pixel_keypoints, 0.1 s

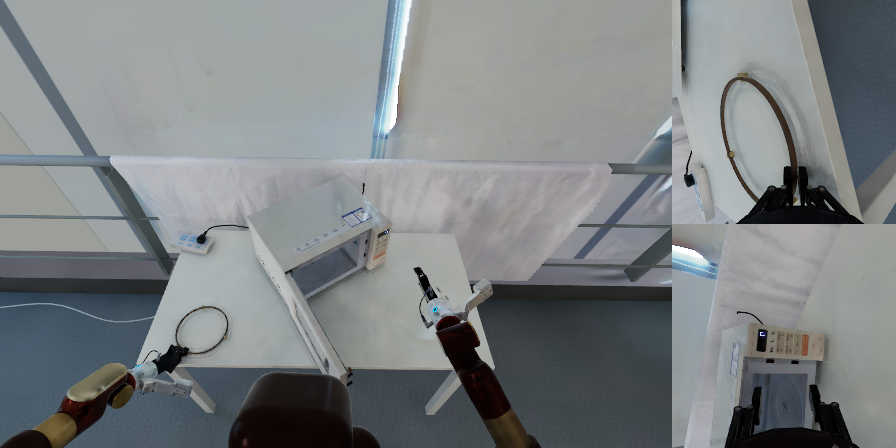R 258 165 1036, -9 -39 91, 36 84 40, 49. L -516 436 1155, 31 -4 95, -27 95 13, 7. Camera 1168, 2 -68 -74

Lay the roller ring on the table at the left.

R597615500580565498586594501 L322713500351693499351686501
